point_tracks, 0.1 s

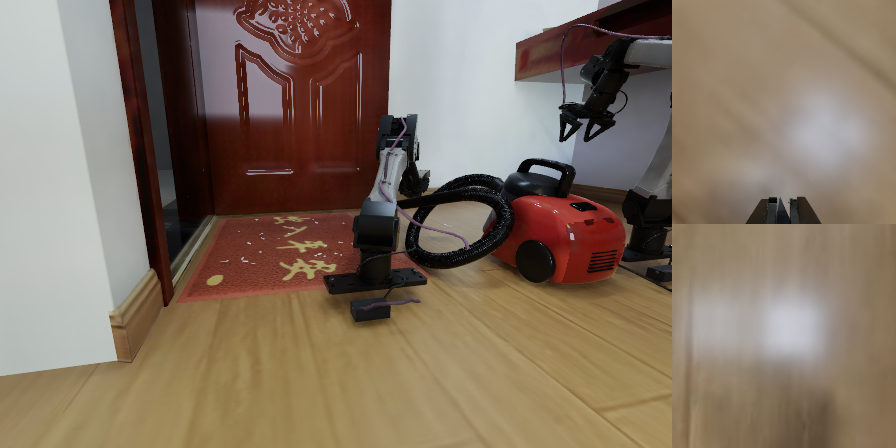R 736 -265 998, -11 75 65, 97 -7 24, 90. L 305 -87 1209, 38 65 66, 80 12 -58, 4. Camera 306, 0 -97 -24
0: (600.6, 98.7, 0.920)
1: (561.3, 138.0, 0.985)
2: (589.7, 137.8, 1.011)
10: (410.4, 176.5, 1.131)
11: (420.9, 200.9, 1.203)
12: (414.8, 200.4, 1.216)

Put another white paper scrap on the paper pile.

0: (600.6, 98.7, 0.920)
1: (561.3, 137.9, 0.985)
2: (589.6, 137.7, 1.011)
10: (417.6, 180.2, 1.144)
11: (434.2, 200.7, 1.207)
12: (429.5, 200.0, 1.223)
